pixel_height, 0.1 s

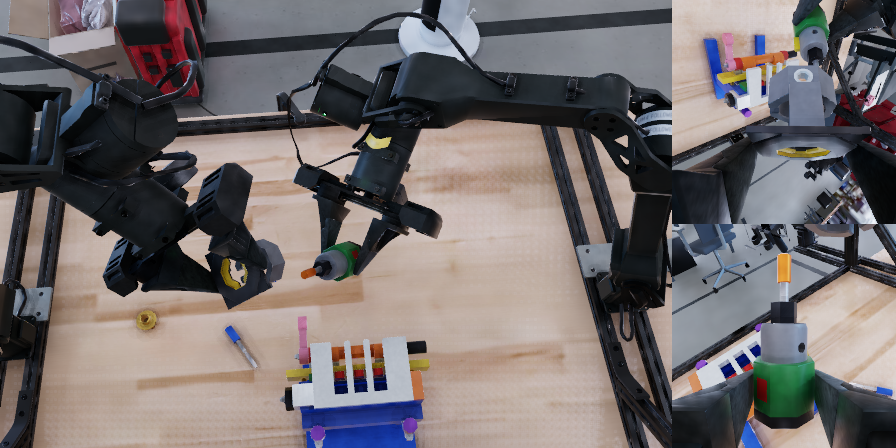R 2 653 271, -38 41 -83, -84 22 49, 40. L -105 547 213, 66 71 -25, 75 -64 14, 60. Camera 904, -1 90 44, 100 1 0

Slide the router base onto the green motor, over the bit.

R342259250496501493460 L257289359494500499459
